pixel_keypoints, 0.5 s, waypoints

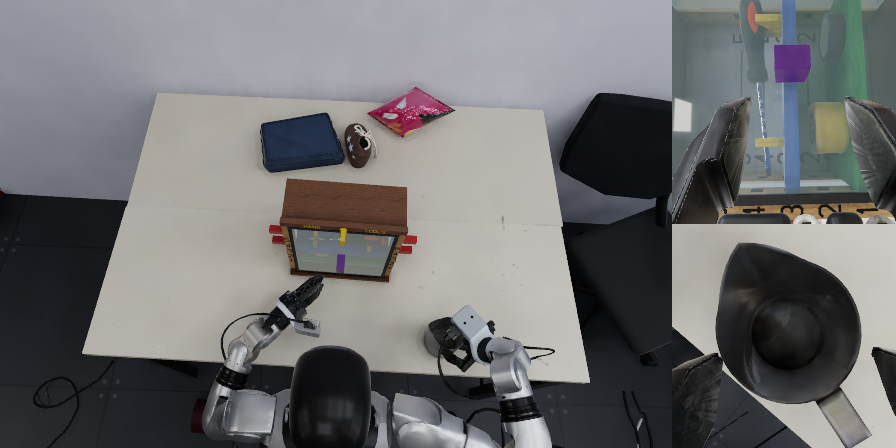R 266 251 983, -33 2 94, 77 -58 28, 84. L -37 133 996, 73 -61 30, -2 42 91, 51. Camera 1096, 2 -42 -91

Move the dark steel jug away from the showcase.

R645684533595688528626644529 L442643500484594497483582503
